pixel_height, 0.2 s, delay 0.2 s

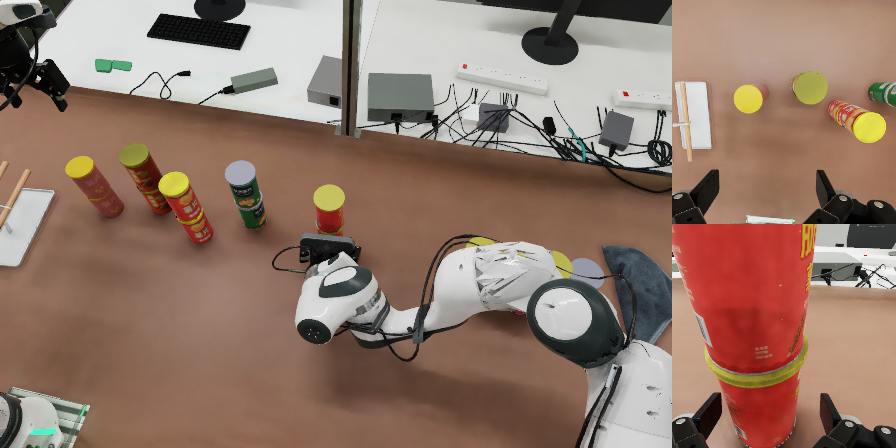R -8 1034 557, 11 49 87, 99 -1 -12, 88. L -567 639 630, -1 100 -7, 99 0 -11, 88. Camera 1083, 0 86 50, 100 0 0

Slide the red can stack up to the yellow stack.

R330236050502497501501 L042108444
